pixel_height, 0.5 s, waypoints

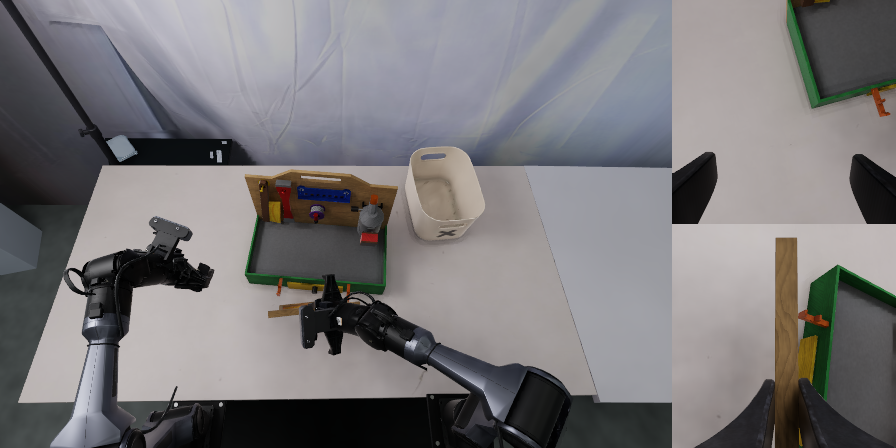R -32 821 228, -53 78 34, -9 -44 89, 14. L -297 739 297, 15 90 40, 93 1 -36, 87. Camera 988, 2 88 48, 100 -2 0

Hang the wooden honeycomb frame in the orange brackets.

R312305106449522492496 L190266249500500500501
